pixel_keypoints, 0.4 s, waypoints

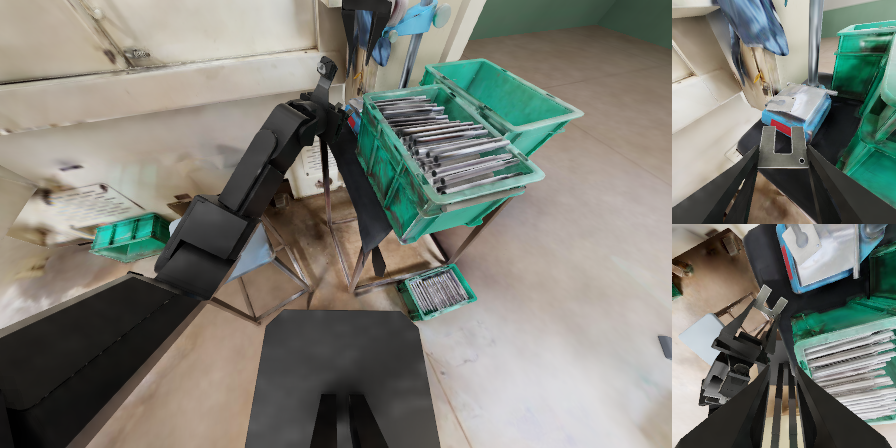R 43 -308 346, -5 53 85, 100 5 3, 27. L 3 -276 470, 51 -54 67, 81 57 -15, 49. Base. Camera 352, 1 -50 -86

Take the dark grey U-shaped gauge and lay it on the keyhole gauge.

R568110380534276400564272408 L465317526504326524497319518 B500500500
